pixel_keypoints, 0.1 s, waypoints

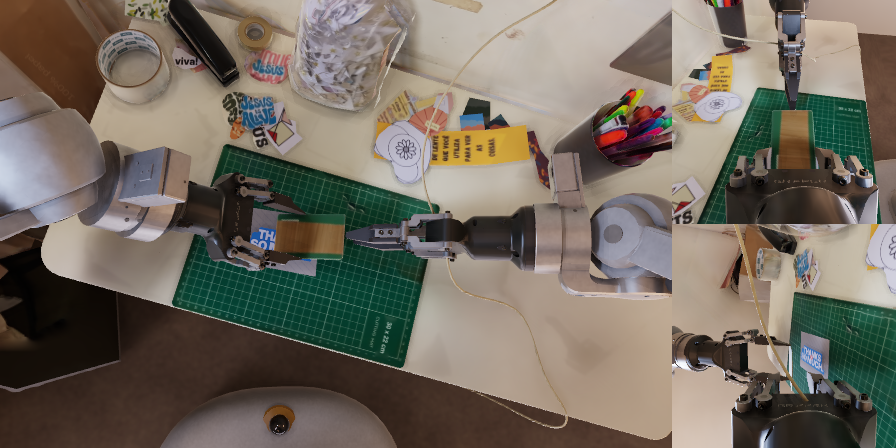R 27 15 630, -96 0 28, 27 21 94, 33. L -46 13 641, 65 20 73, -7 98 -20, 53. Camera 700, 11 -20 -97

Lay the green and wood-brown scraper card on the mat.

R616520507506514511516524503 L398483496476555499481477495
